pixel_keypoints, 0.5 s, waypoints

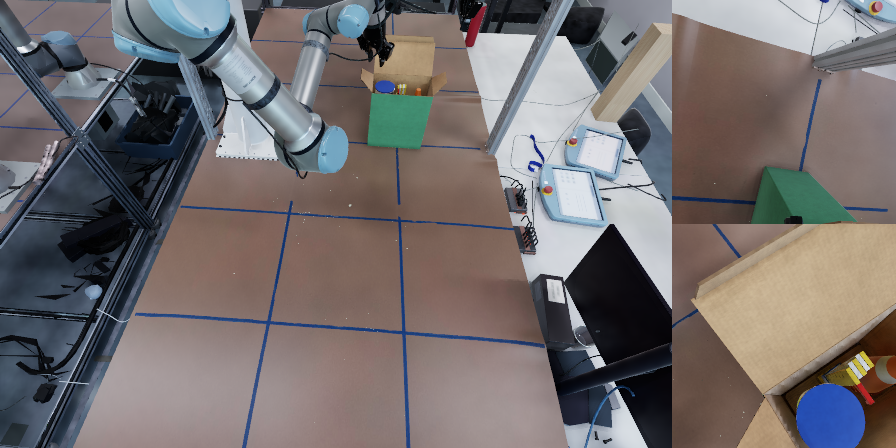R 141 -572 1196, 16 33 93, 78 54 -33, 45. L 454 -699 1213, -8 78 62, 14 62 -77, 1. Camera 995, 0 -57 -82

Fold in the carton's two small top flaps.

R513234502516259500522258515 L638204478624264476623261483
